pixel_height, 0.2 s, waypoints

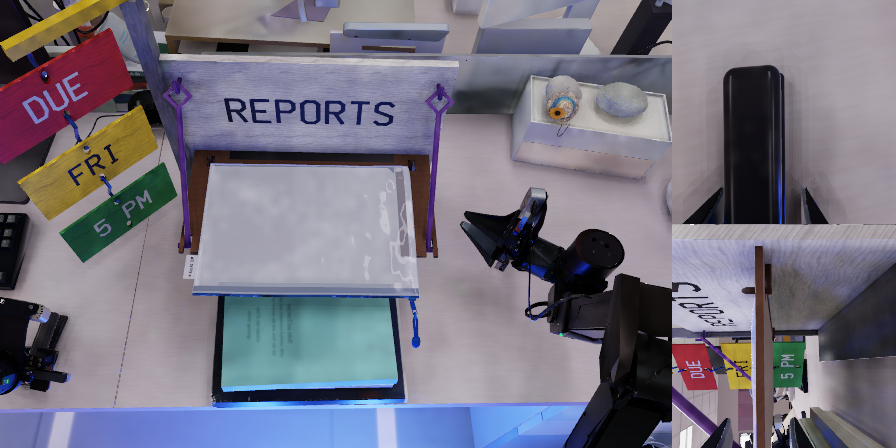R 231 770 447, -85 3 53, 3 100 -1, 27. L -437 884 265, 9 85 52, 98 1 -18, 37. Camera 899, 2 87 50, 100 -3 0

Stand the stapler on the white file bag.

R469223129500500500501 L041355015500500500463
